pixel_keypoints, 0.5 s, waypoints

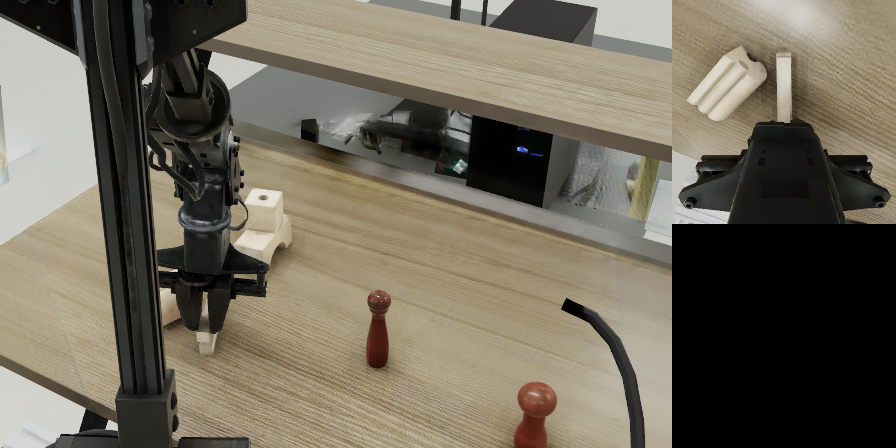R -107 74 731, -7 84 54, 100 9 -2, 9. Camera 502, 0 -83 -56

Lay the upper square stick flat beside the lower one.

R435452500381623495405633500
